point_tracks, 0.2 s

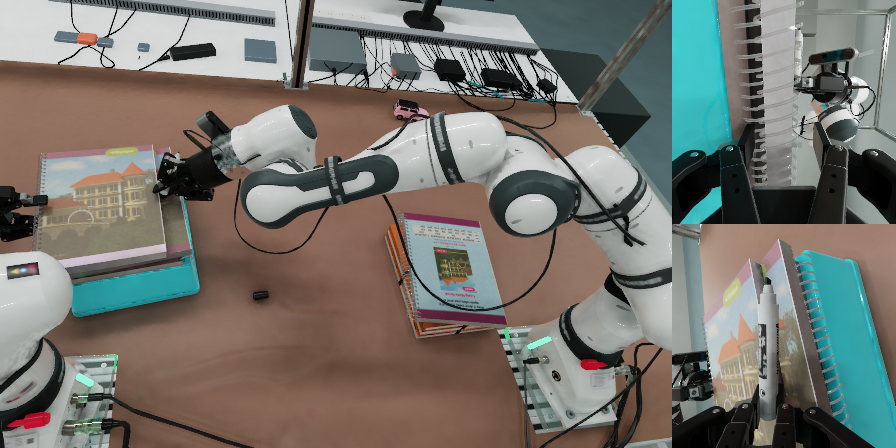R -358 -69 858, -87 29 41, 50 52 69, 16. L -556 -27 800, 93 -13 33, 19 -60 -77, 53. Camera 865, 18 -60 -78
0: (205.2, 170.6, 0.809)
1: (155.2, 185.3, 0.845)
2: (169.2, 195.5, 0.870)
10: (-29.7, 217.4, 0.760)
11: (40.2, 197.4, 0.771)
12: (53.2, 221.2, 0.828)

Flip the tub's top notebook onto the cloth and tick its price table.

0: (202.9, 172.2, 0.808)
1: (156.0, 189.3, 0.849)
2: (163.7, 194.9, 0.863)
10: (-29.7, 217.4, 0.760)
11: (40.2, 197.5, 0.772)
12: (53.2, 221.1, 0.828)
